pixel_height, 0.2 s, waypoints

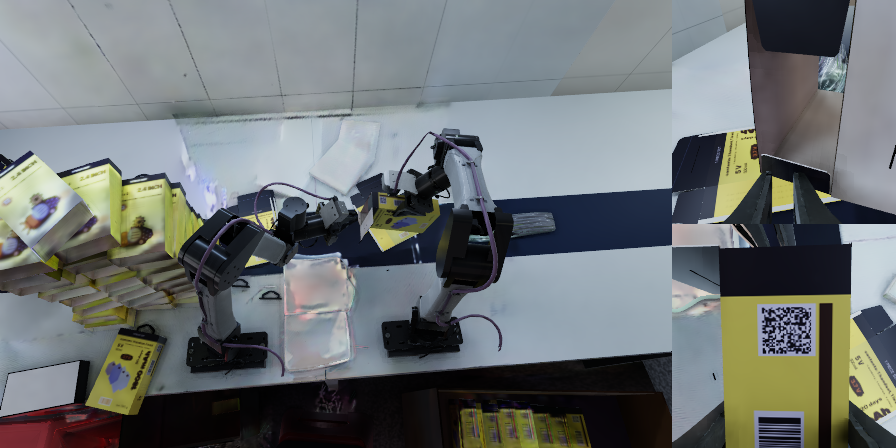R 151 778 455, -56 83 -1, 0 1 100, 44. L 40 834 452, 92 20 34, 34 7 -94, 11. Camera 968, -1 89 46, 100 1 0

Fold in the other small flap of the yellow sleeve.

R397206189500501500489 L356215145499501499499
